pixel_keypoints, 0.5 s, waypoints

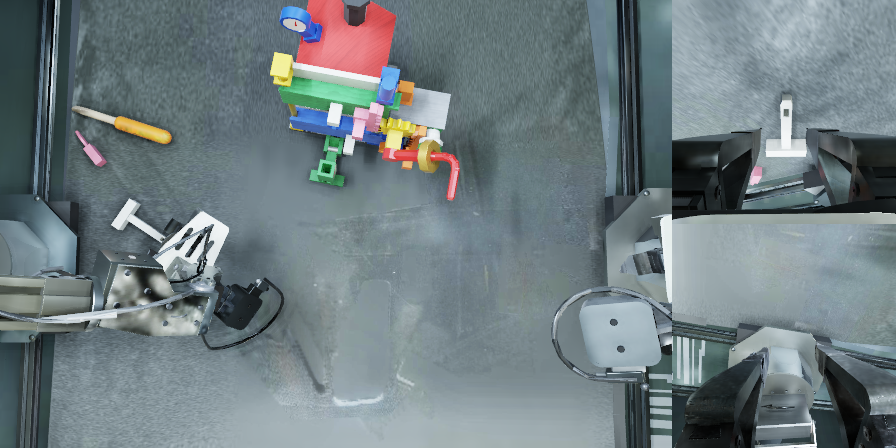R 297 66 486, -2 5 100, -24 -97 5, 35. L -237 27 676, -43 -22 87, -56 83 -6, 33. Camera 719, -1 -8 -100

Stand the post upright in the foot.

R873631519802655512784570516 L337565508312551506336500507
